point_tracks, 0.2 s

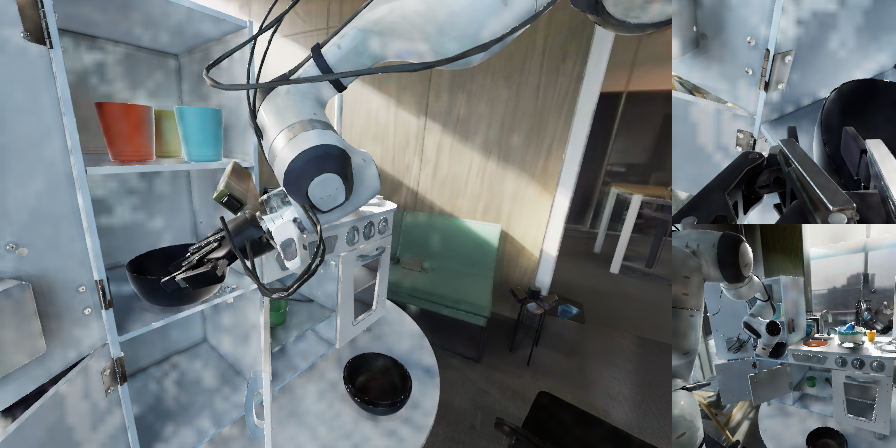R -249 79 453, -89 46 1, -20 -42 88, 37. Camera 643, 4 -96 -27
0: (243.4, 239.8, 0.452)
1: (169.1, 286.4, 0.428)
2: (179.6, 265.1, 0.479)

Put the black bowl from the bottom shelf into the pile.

0: (236.5, 242.5, 0.452)
1: (162.9, 289.7, 0.431)
2: (174.4, 267.8, 0.481)
